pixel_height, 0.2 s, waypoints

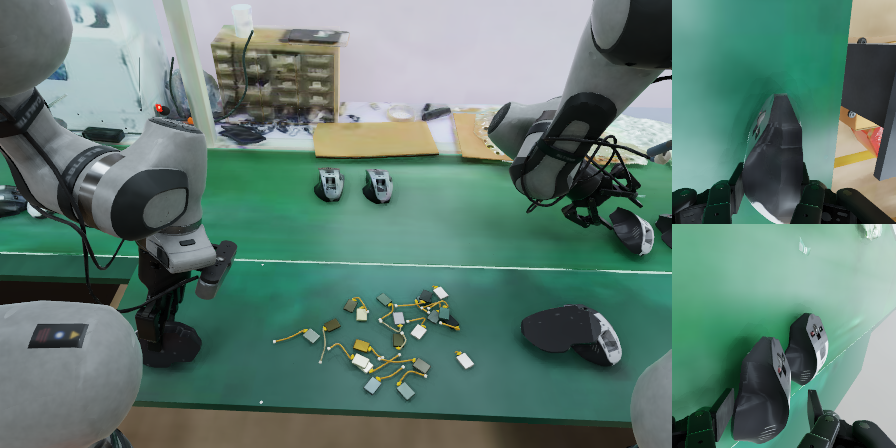R 595 588 656, 83 53 -18, 55 -83 7, 65. L -286 608 383, -22 93 -31, -4 -32 -94, 46. Camera 647, 0 68 73, 100 0 0

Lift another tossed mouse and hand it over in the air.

R609216061500502502500 L161335035499499500460
